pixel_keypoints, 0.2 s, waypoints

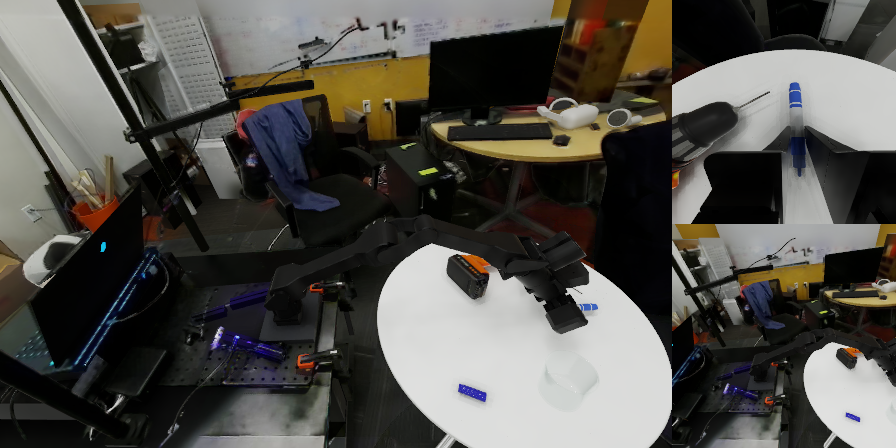R 531 189 715, 75 54 38, -6 63 -77, 12. Camera 706, -16 -77 -62

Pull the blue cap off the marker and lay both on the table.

R700586504724617498728627511
